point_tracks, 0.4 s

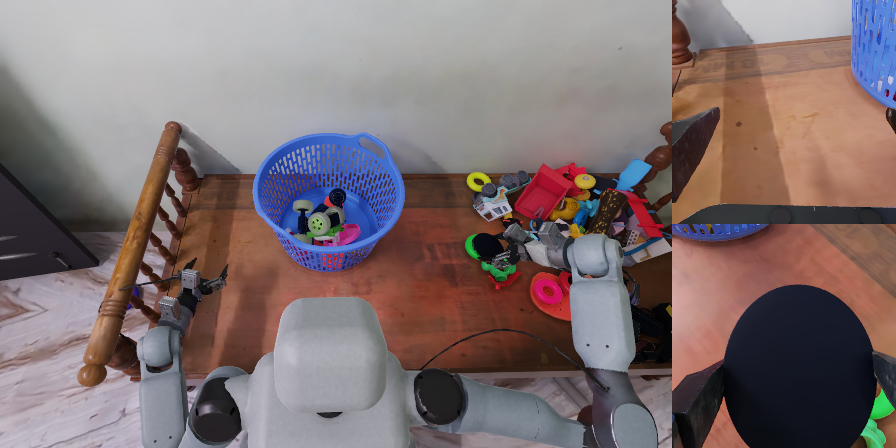R 450 70 1077, -47 0 88, 62 -71 33, 86. L -383 115 1112, 18 -64 75, 98 18 -8, 101. Camera 1152, 3 -55 -84
0: (523.2, 249.9, 0.971)
1: (477.3, 260.6, 1.060)
2: (494.3, 234.7, 1.095)
10: (194.0, 291.4, 1.022)
11: (231.1, 264.7, 1.107)
12: (193.8, 257.5, 1.117)

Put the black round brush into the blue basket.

0: (510.0, 238.6, 0.961)
1: (468.9, 246.8, 1.056)
2: (477.9, 229.2, 1.076)
